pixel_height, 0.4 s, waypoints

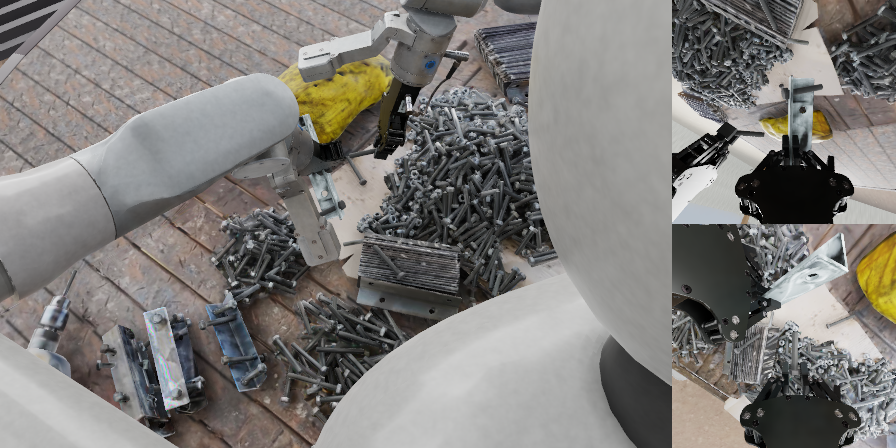R 66 604 538, -20 98 -3, 0 3 100, 14. L -17 615 508, 26 83 50, -93 35 -11, 3. Camera 811, 0 83 56, 100 0 0

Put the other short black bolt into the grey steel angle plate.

R371135217500495497486 L323167196500500500497
